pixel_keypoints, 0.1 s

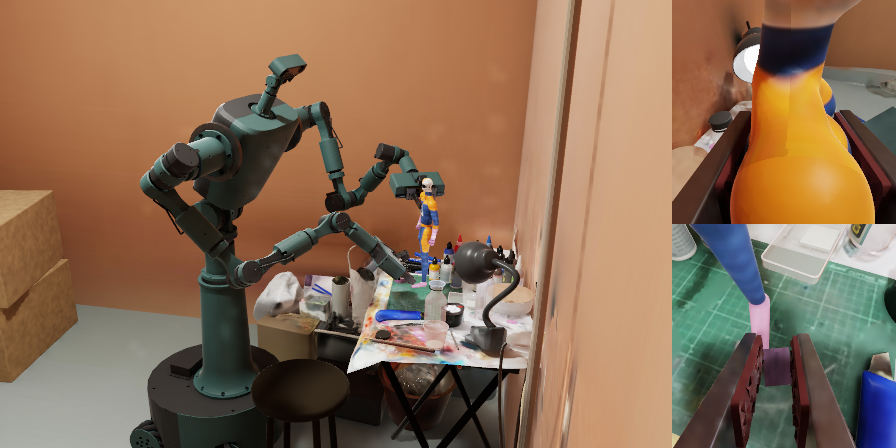R 216 159 1789, 72 60 35, 18 33 -93, 12. L 263 -58 1791, 16 58 -80, -99 5 -15, 33. Base. Camera 844, 0 -94 -34

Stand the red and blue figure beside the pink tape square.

R543540502571573500573578504 L574434499580466500594465501 B500500500
